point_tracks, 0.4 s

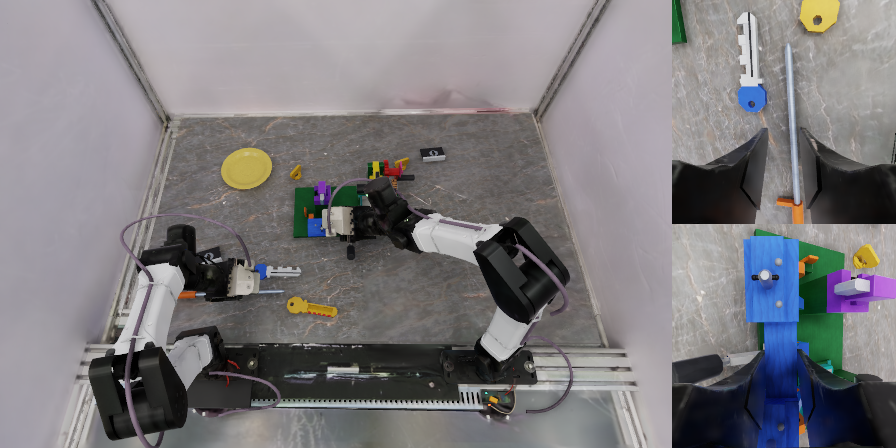R 30 0 1010, -70 2 72, -2 -100 2, 29. L -221 142 945, 64 22 74, -3 96 -26, 30. Camera 962, -3 -48 -88
0: (385.9, 222.9, 0.924)
1: (348.1, 234.2, 1.009)
2: (347.8, 214.2, 1.010)
10: (194.5, 279.0, 0.856)
11: (239.7, 296.1, 0.938)
12: (241.6, 274.4, 0.952)

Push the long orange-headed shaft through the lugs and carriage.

0: (385.9, 223.1, 0.924)
1: (348.1, 228.3, 1.010)
2: (347.9, 220.2, 1.010)
10: (184.6, 273.6, 0.863)
11: (232.6, 295.1, 0.931)
12: (234.5, 273.9, 0.952)
